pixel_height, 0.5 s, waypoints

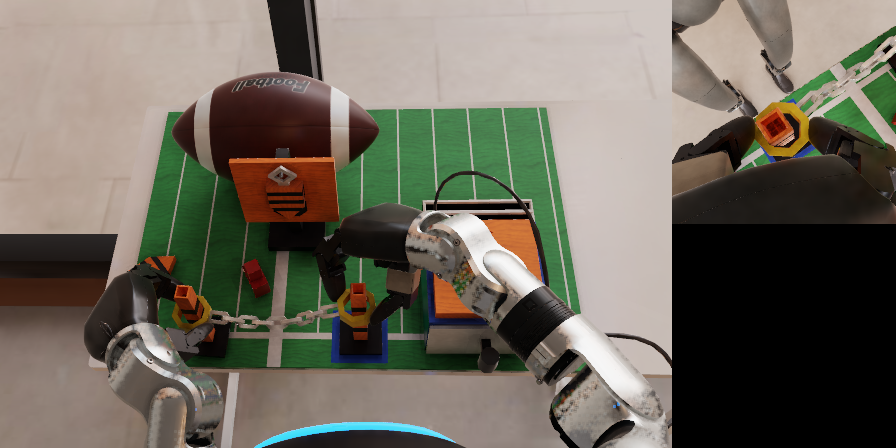R -14 667 303, -28 83 -48, -82 6 57, 39, tips -14 60 129, -15 108 127, -48 44 59. L -196 673 300, 49 81 32, -57 2 82, 39, tips 11 63 125, 12 111 132, 47 44 55. Camera 757, -5 85 52, 100 5 0

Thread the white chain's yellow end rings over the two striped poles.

R359320048497497496461t500500500i500500500 L200325043501501500461i500500500
